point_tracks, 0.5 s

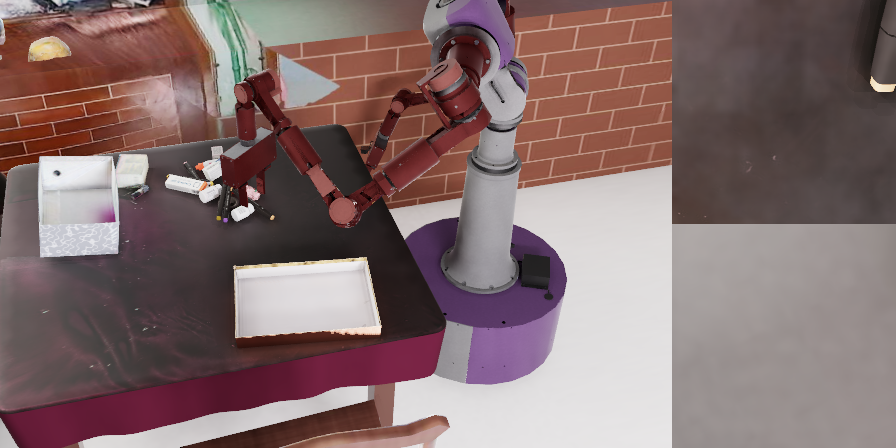R 116 -202 3083, -34 70 63, 21 -60 77, 92. L -213 -73 2137, 1 79 61, 56 -51 65, 60. Base. Head 0 42. Camera 1344, 0 -79 -61
0: (379.4, 144.5, 3.007)
1: (364.6, 177.6, 3.040)
2: (370.1, 160.9, 3.126)
10: (249.1, 155.9, 2.063)
11: (262.3, 187.7, 2.163)
12: (242.7, 203.0, 2.111)
base: (0.000, 0.000, 0.000)
head: (0.000, 0.738)

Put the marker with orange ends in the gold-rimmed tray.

10: (249.1, 155.9, 2.063)
11: (262.4, 187.7, 2.162)
12: (242.8, 203.1, 2.111)
base: (0.022, -0.013, -0.045)
